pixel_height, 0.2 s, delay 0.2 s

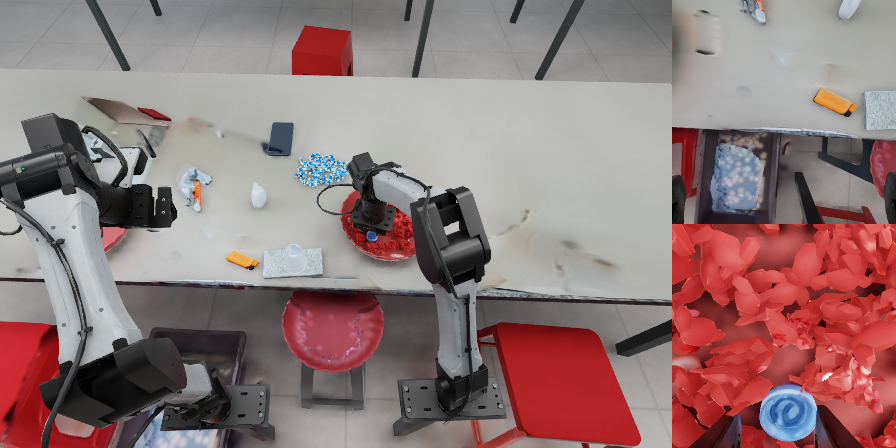R 96 814 526, 3 99 14, 95 1 -30, 37. L -339 531 375, -1 89 45, 100 -1 4, 98. Camera 844, 0 83 56, 100 0 0

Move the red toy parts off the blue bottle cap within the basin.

R373230041494501500506 L144214312500500500500
